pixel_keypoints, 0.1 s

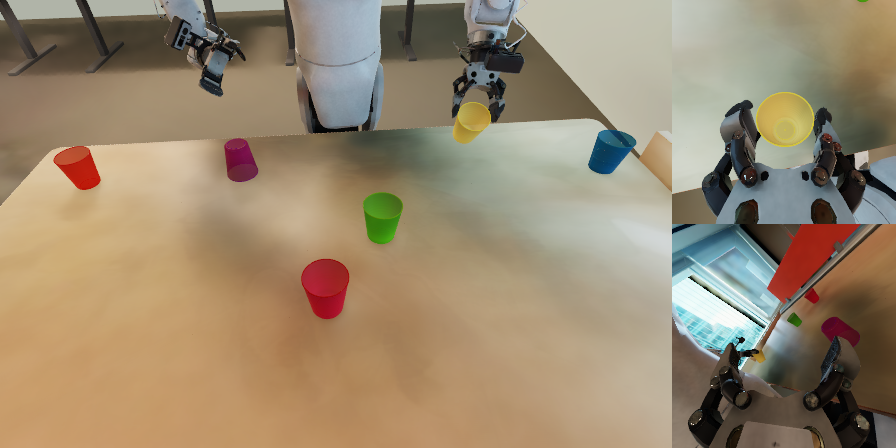R -267 -365 889, 41 52 -75, -51 81 28, 119. L 314 -243 859, -11 99 11, -99 -12 4, 78. Camera 552, -3 -71 -70

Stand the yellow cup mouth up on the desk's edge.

R379255500401226499374311501 L627250586605318561636324559
